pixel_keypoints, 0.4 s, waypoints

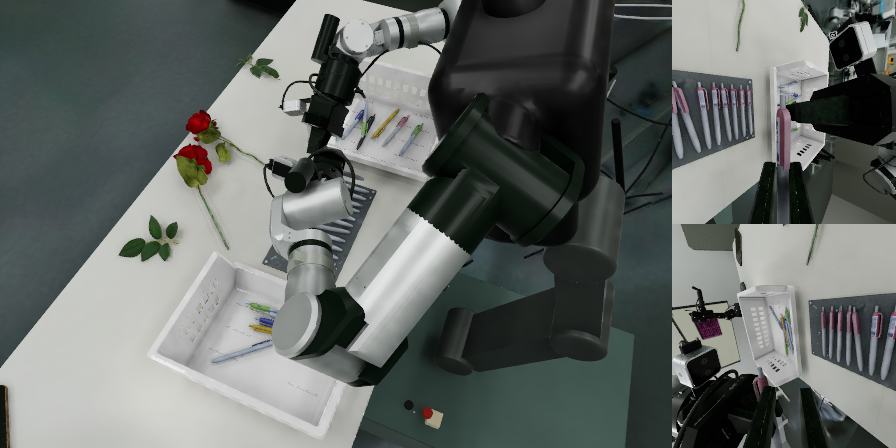R -42 -158 1041, -31 95 8, 36 4 93, 19. L -11 -111 1001, 12 -35 93, 23 -90 -37, 10. Camera 1007, 0 -55 -84

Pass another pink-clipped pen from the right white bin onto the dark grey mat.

R511319555492393586502395571 L486444500496413502494427498
